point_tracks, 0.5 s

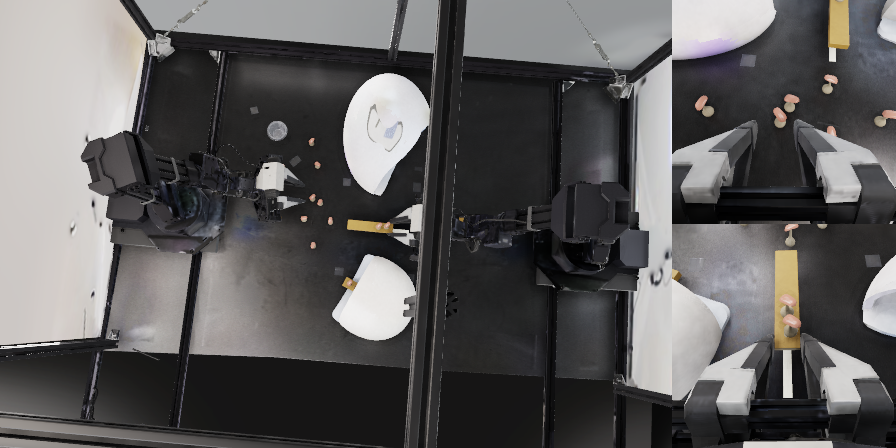R 131 10 1463, -79 0 61, 10 -99 13, 22. L -83 -72 1460, 79 10 61, 0 99 -15, 30. Camera 1488, -1 -15 -99
0: (437.8, 228.2, 1.389)
1: (391.4, 237.2, 1.460)
2: (392.9, 219.3, 1.466)
10: (256.1, 186.0, 1.387)
11: (300.4, 203.5, 1.456)
12: (300.7, 182.4, 1.464)

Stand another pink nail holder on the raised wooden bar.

0: (437.8, 228.2, 1.389)
1: (391.8, 232.4, 1.462)
2: (392.5, 224.0, 1.464)
10: (264.3, 188.7, 1.407)
11: (307.4, 206.5, 1.477)
12: (307.8, 185.1, 1.485)
